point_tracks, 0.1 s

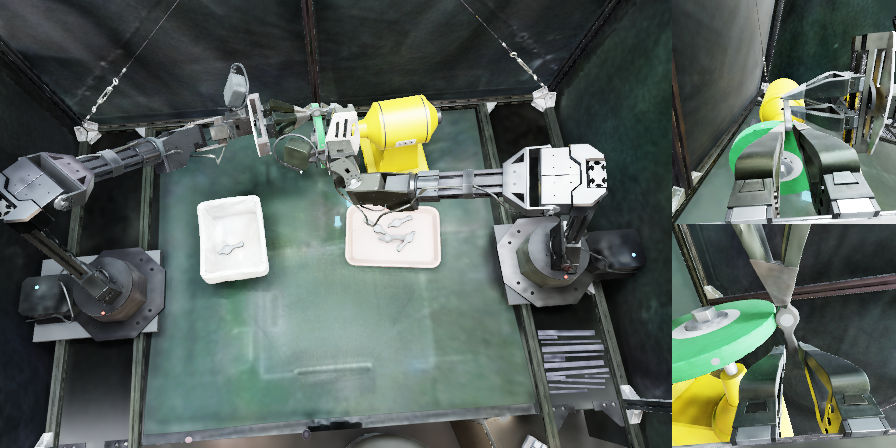R -5 -231 928, -21 -77 61, 6 -63 -77, 13. L -62 -222 925, 97 -22 9, 23 78 -59, 8. Camera 1044, -1 -32 -95
0: (346.5, 149.6, 0.855)
1: (333.0, 116.7, 0.941)
2: (333.9, 103.3, 0.915)
10: (246.7, 126.3, 0.915)
11: (306.7, 118.9, 0.917)
12: (304.1, 110.1, 0.933)

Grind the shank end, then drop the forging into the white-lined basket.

0: (346.1, 146.5, 0.845)
1: (332.5, 116.7, 0.936)
2: (333.7, 97.5, 0.901)
10: (245.6, 122.4, 0.903)
11: (306.0, 113.8, 0.908)
12: (304.2, 107.5, 0.920)
